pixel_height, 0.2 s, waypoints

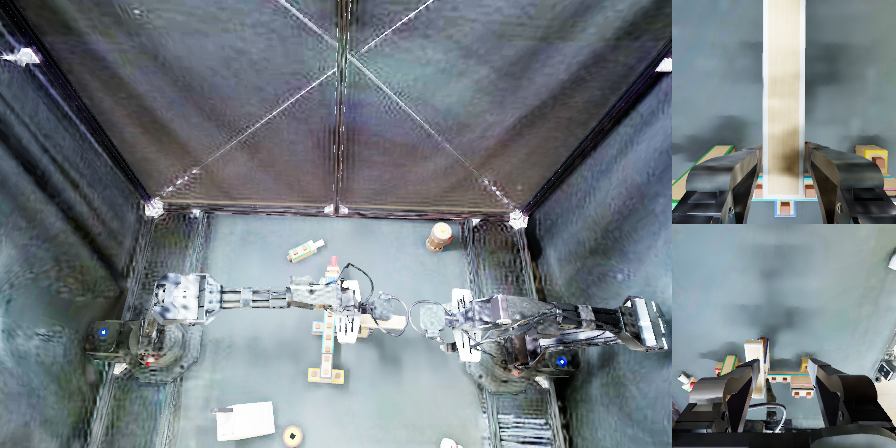R 266 982 211, -29 96 0, -2 0 -100, 47. L 72 1125 274, 29 96 -1, -6 1 -100, 31. Camera 1246, 2 90 44, 100 -2 0

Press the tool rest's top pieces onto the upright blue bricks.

R445334264500500500501 L359322129500501494469
